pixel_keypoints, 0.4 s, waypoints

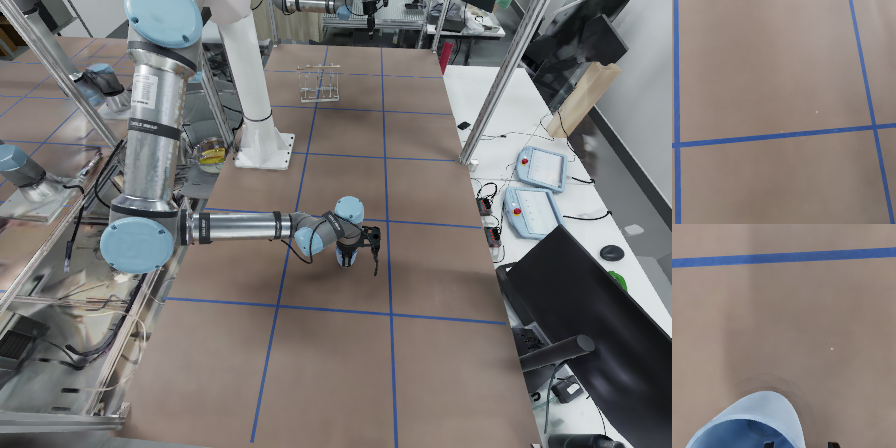R 38 120 1023, 0 52 86, -8 85 -51, 38. L 202 -1035 1605, 17 71 69, -18 71 -68, 88. Camera 1000, 0 -58 -82

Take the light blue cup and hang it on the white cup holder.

R512527501511547492510555511 L534184500535227500537219500
